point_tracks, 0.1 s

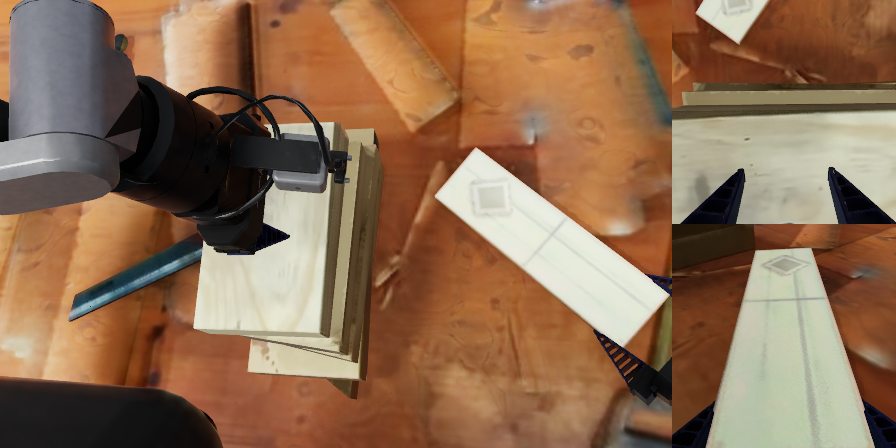R 348 100 815, -59 -51 63, 68 -73 5, 89. L -51 -17 681, 49 21 85, -8 98 -20, 56. Camera 891, -22 -28 -94
0: (720.4, 371.4, 0.739)
1: (595.7, 340.6, 0.812)
2: (655.8, 273.8, 0.818)
10: (207.9, 173.7, 0.579)
11: (281.8, 244.0, 0.673)
12: (288.8, 170.7, 0.689)

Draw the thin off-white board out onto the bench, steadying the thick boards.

0: (718.6, 372.8, 0.748)
1: (606.5, 330.1, 0.822)
2: (643.7, 288.7, 0.826)
10: (127.6, 174.2, 0.601)
11: (216.9, 244.2, 0.688)
12: (225.1, 173.6, 0.706)
